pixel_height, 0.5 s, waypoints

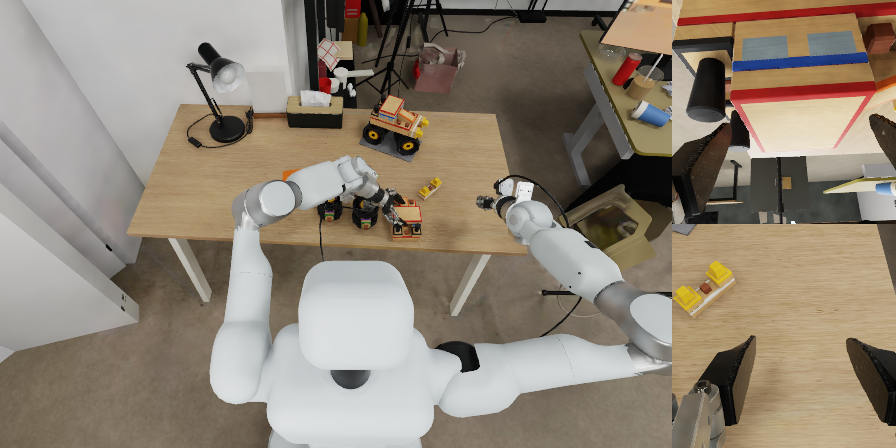R 476 997 744, 6 71 70, 100 0 -8, 61. L 232 1099 760, 71 71 0, -1 0 100, 85. Camera 1177, 0 84 55, 100 1 0

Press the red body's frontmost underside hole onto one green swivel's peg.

R489199181500500500501 L406214077500500500466
